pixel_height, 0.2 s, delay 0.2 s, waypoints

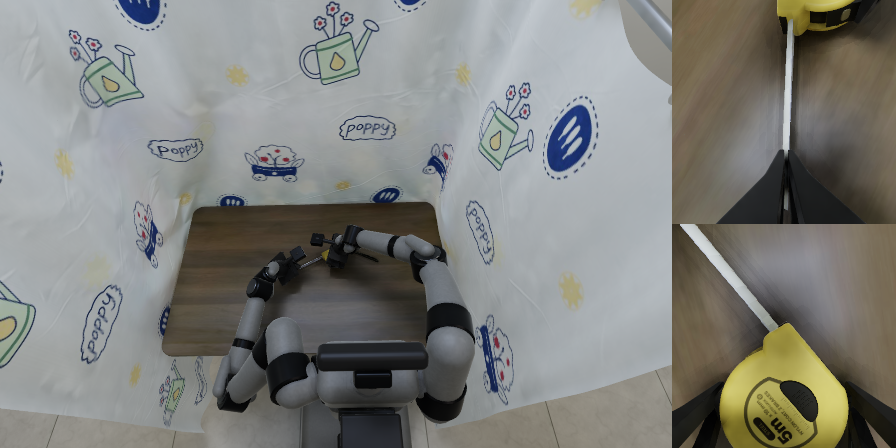R -33 1179 590, -31 95 8, 21 -1 98, 74. L -164 1175 546, 51 76 41, 50 13 -86, 2. Camera 1207, -2 85 53, 100 2 0

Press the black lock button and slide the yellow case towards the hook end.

R329258031499497504459 L299265036501498500498
